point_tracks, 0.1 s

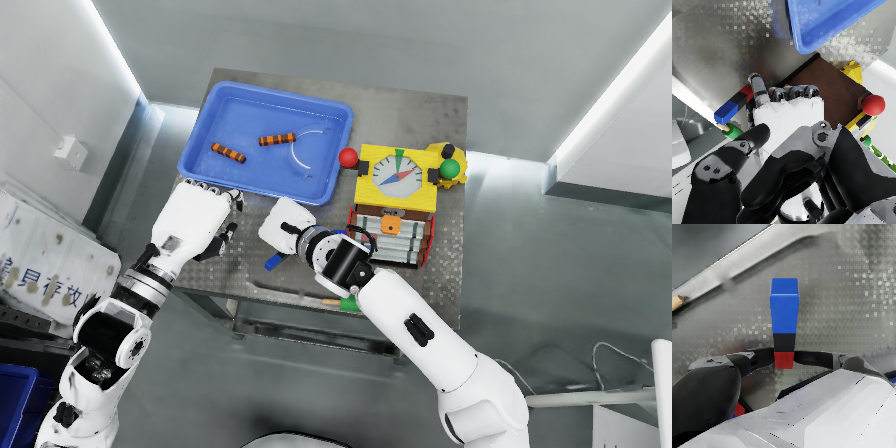R -80 44 790, 4 34 94, -79 -57 23, 13, tips -5 119 209, -5 150 202, -15 117 145, -33 120 143, -51 125 142. L -154 -10 681, 68 7 73, 36 -90 -24, 21, tips 86 104 176, 87 156 181, 74 120 126, 90 120 117, 107 125 111. Camera 799, 0 -41 -91
0: (281.5, 225.9, 0.677)
1: (298.7, 253.4, 0.786)
2: (284.6, 242.7, 0.794)
3: (-0.005, 0.119, 0.209)
4: (-0.005, 0.150, 0.202)
5: (-0.015, 0.117, 0.145)
6: (-0.033, 0.120, 0.143)
7: (-0.051, 0.125, 0.142)
10: (163.1, 210.1, 0.593)
11: (241.7, 205.6, 0.676)
12: (233.7, 229.3, 0.686)
13: (0.086, 0.104, 0.176)
14: (0.087, 0.156, 0.181)
15: (0.074, 0.120, 0.126)
16: (0.090, 0.120, 0.117)
17: (0.107, 0.125, 0.111)

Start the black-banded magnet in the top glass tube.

0: (293.4, 212.1, 0.675)
1: (299.6, 249.1, 0.778)
2: (292.2, 241.7, 0.784)
10: (180.2, 242.7, 0.586)
11: (255.1, 226.7, 0.672)
12: (244.9, 253.4, 0.687)
